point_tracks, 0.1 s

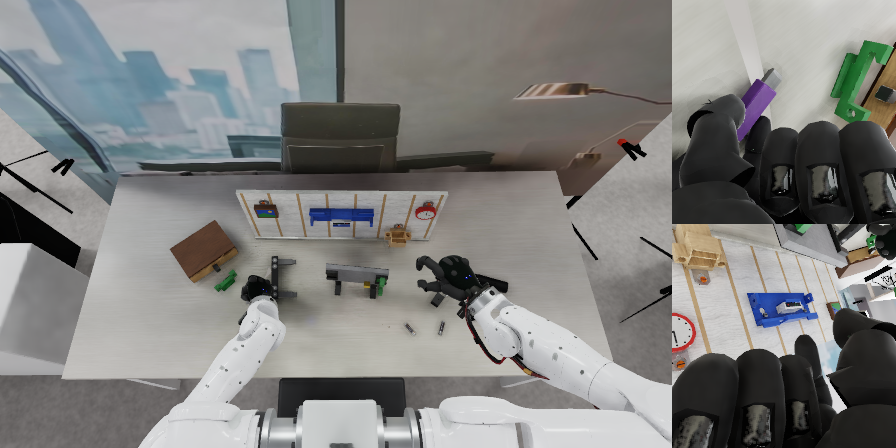R 208 126 1001, -84 21 50, 4 95 -32, 21, tips -17 -132 191, -7 -158 190, -19 -118 105, -9 -115 98, 5 -116 88. L -240 233 1260, -15 49 86, -29 -85 44, 13, tips -12 145 196, -9 161 188, -13 122 113, 1 121 103, 13 122 90. Camera 1233, -2 -45 -89
0: (468.4, 267.4, 0.942)
1: (418.9, 266.6, 1.008)
2: (420.7, 282.8, 0.995)
3: (-0.017, -0.132, 0.191)
4: (-0.007, -0.158, 0.190)
5: (-0.019, -0.118, 0.105)
6: (-0.009, -0.115, 0.098)
7: (0.005, -0.116, 0.088)
10: (258.7, 284.5, 1.157)
11: (258.3, 293.4, 1.267)
12: (260.5, 303.4, 1.252)
13: (-0.012, 0.145, 0.196)
14: (-0.009, 0.161, 0.188)
15: (-0.013, 0.122, 0.113)
16: (0.001, 0.121, 0.103)
17: (0.013, 0.122, 0.090)

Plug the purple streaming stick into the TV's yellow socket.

0: (455.8, 265.7, 0.952)
1: (409.1, 265.1, 1.025)
2: (410.6, 281.9, 1.011)
10: (256.9, 281.7, 1.135)
11: (257.1, 293.0, 1.242)
12: (258.4, 299.1, 1.233)
14: (-0.009, 0.161, 0.189)
